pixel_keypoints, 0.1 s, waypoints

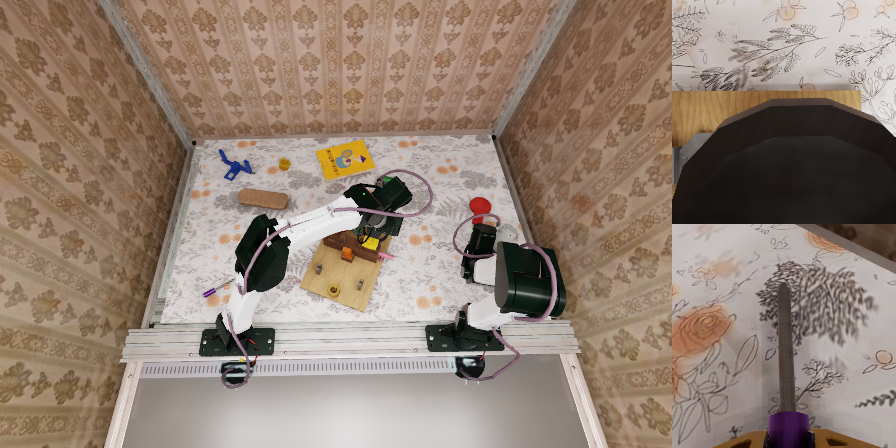R 479 60 1019, 63 -24 74, 68 64 -36, 13. L 122 -14 954, 21 5 98, 93 30 -21, 80. Camera 958, -3 -49 -87

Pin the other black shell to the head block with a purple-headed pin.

R645547473652525478658531483 L537487500552497504533488496
